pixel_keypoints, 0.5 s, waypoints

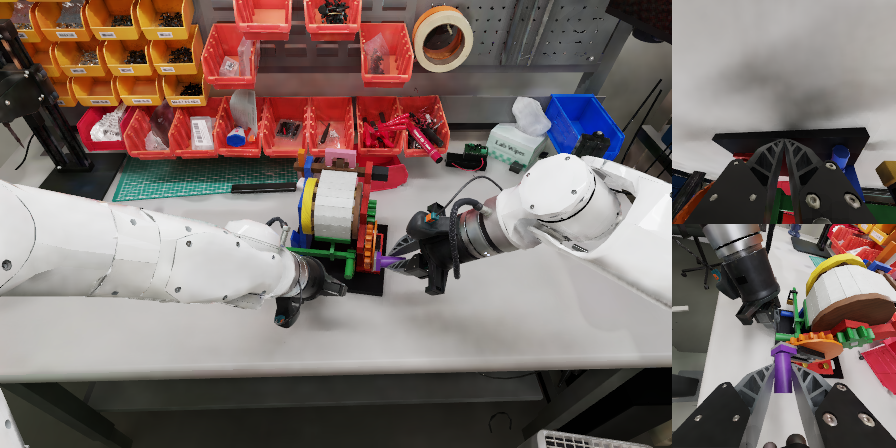R 103 64 680, -61 31 73, 12 -87 47, 19. L -23 112 773, 31 22 93, -91 -22 35, 0. Camera 672, 0 -67 -74

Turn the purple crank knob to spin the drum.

R620499494561537505563521491 L461591505480600503489604503
